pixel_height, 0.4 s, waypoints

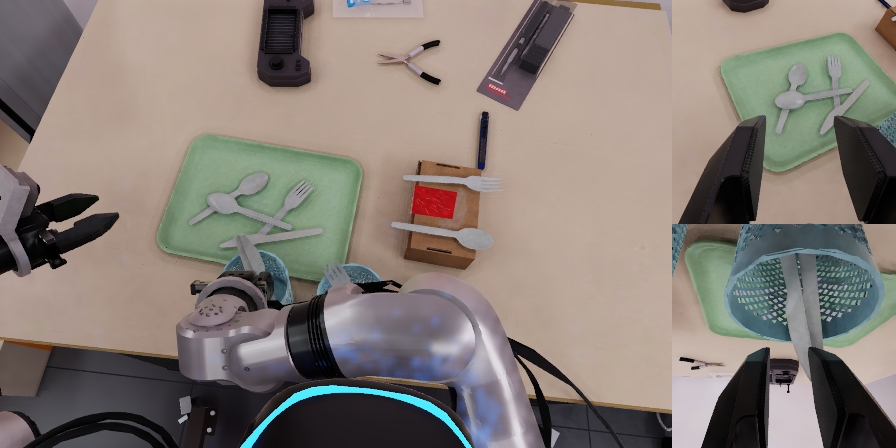R -99 526 147, 4 83 56, -100 4 1, 22. L -288 492 224, 60 48 64, 78 -15 -61, 40. Camera 669, 0 92 38, 100 0 0

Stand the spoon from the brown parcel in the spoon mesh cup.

R253282152498499500500 L099210178500500500501
